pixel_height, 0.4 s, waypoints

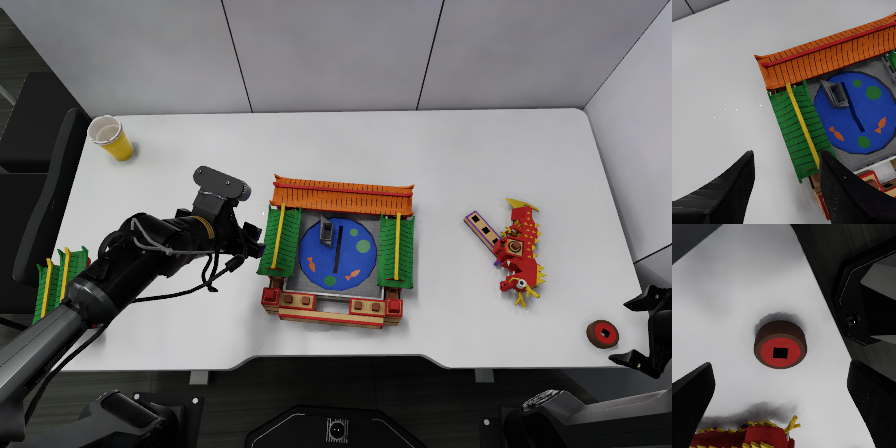R 501 788 152, -22 97 12, -49 0 -87, 99. L -167 648 296, 23 85 48, 90 0 -43, 48. Camera 852, -2 91 42, 100 2 0

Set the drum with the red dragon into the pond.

R624333057500500501473 L241228204500500500501
